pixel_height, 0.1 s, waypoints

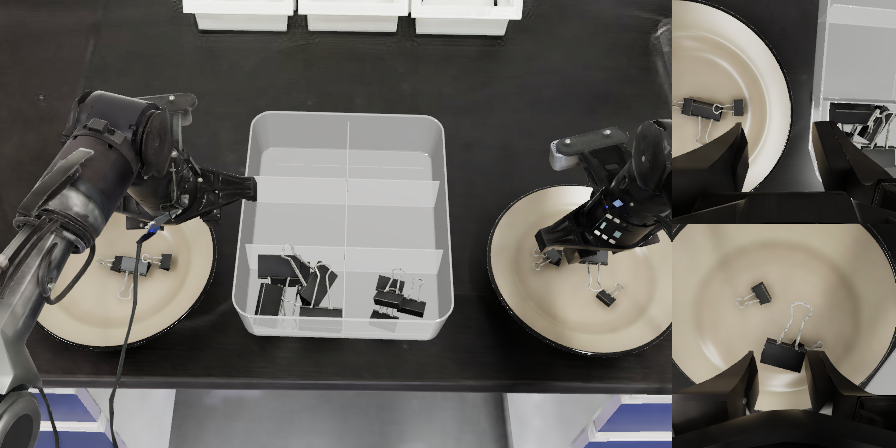R 293 756 447, -4 98 18, -97 0 -25, 33. L -152 712 457, 9 96 26, 99 -10 2, 40. Camera 853, 1 84 53, 100 -1 0

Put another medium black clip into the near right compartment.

R582227116506500500497 L087226110491497507499
